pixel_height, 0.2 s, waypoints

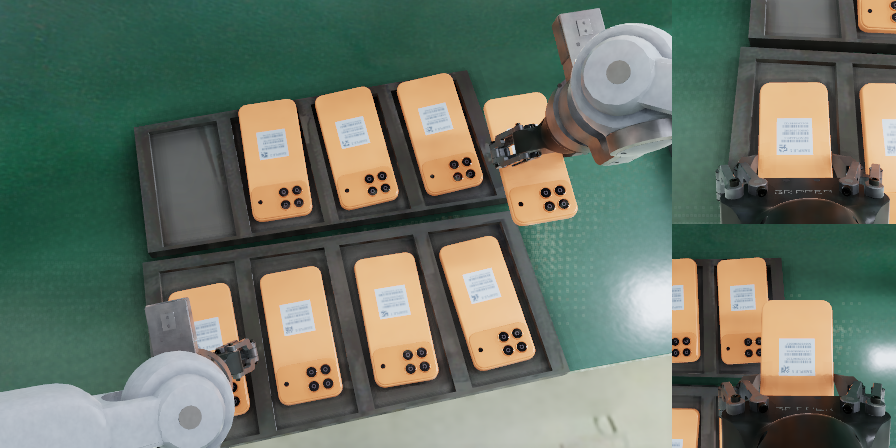R 230 905 402, -4 98 20, 98 0 18, 77. L -154 1005 188, -6 94 34, 98 -2 21, 77. Camera 1022, 0 94 33, 100 0 0

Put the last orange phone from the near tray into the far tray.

R530158116500500500459 L206350031500500500459
